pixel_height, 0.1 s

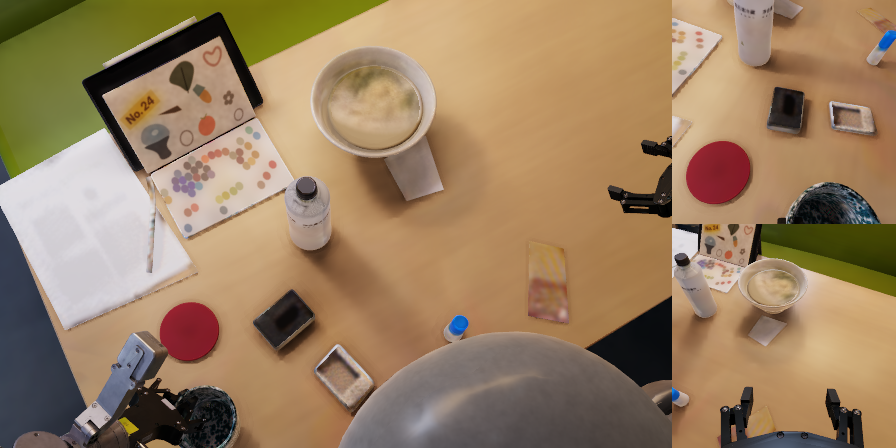R 368 829 371, -62 58 52, 63 -3 78, 69. L -202 1017 118, 46 78 41, 77 -13 -62, 8. Camera 1114, 0 94 34, 100 0 0

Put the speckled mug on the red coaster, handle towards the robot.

L174380116501484501492
